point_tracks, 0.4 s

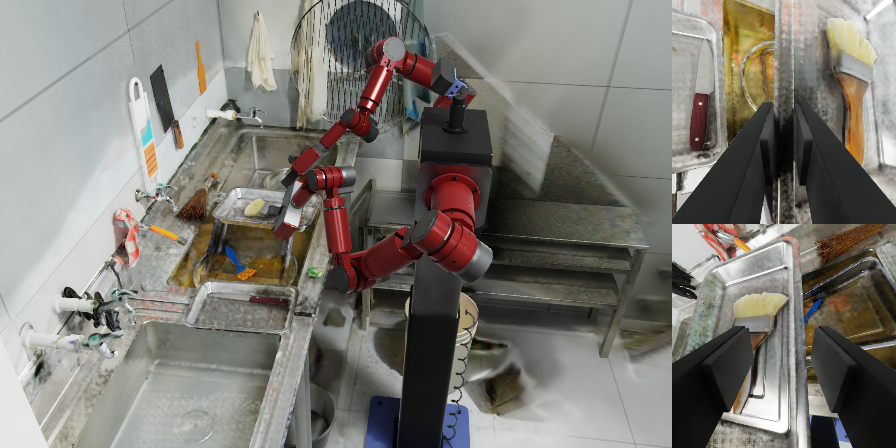R -147 -134 1883, -68 67 29, 19 -22 96, 44. L -168 5 1754, -42 42 80, 19 -82 54, 12. Camera 1364, 0 -83 -56
0: (314.8, 154.2, 1.848)
1: (286.2, 182.7, 1.853)
2: (291.6, 179.7, 1.913)
10: (293.3, 207.3, 1.657)
11: (279.6, 221.3, 1.762)
12: (277.0, 230.3, 1.745)

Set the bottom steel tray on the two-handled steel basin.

0: (314.8, 154.2, 1.848)
1: (286.2, 182.7, 1.852)
2: (291.6, 179.7, 1.914)
10: (292.2, 200.5, 1.642)
11: (278.1, 216.0, 1.744)
12: (276.5, 221.8, 1.734)
